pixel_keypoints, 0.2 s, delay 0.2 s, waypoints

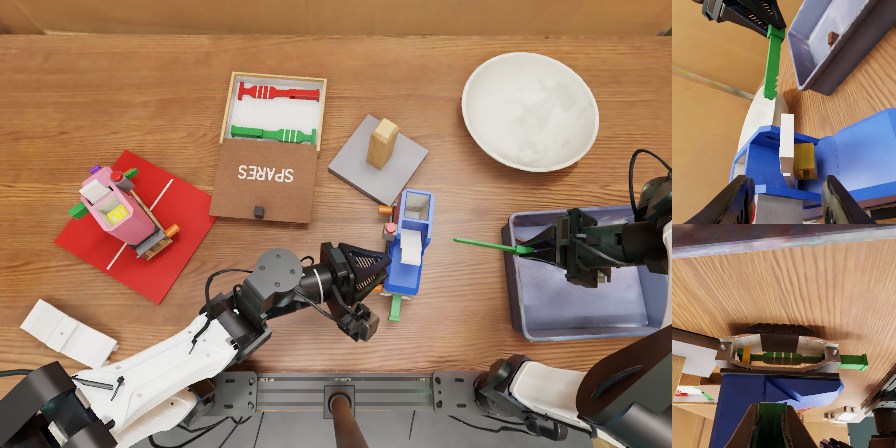R 302 43 675, -58 12 81, -18 95 -27, 11. L 70 66 653, 92 -21 32, -8 72 69, 30. Camera 816, 1 -30 -95

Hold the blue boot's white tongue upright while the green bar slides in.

R760537515679539509679556512 L472595500543581502548546498
